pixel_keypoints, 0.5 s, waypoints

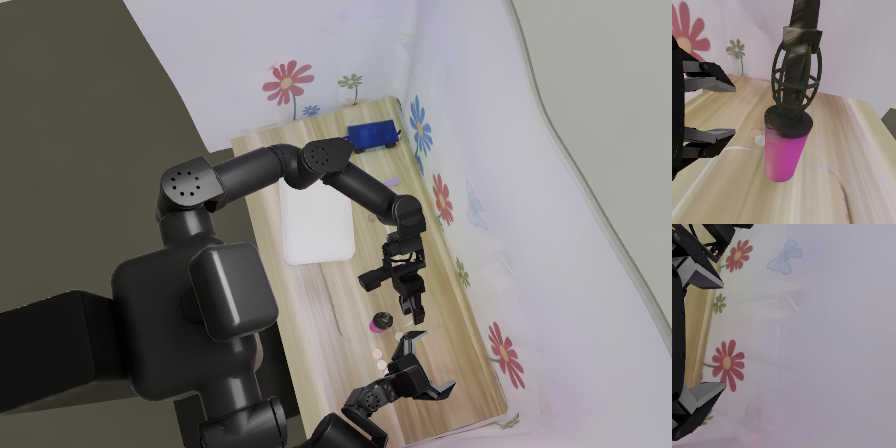R 231 280 1054, 83 -34 44, 46 86 -22, 107. L 206 243 1312, 19 91 37, -37 -29 88, 49. Camera 1430, 0 -28 -96

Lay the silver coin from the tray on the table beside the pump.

done
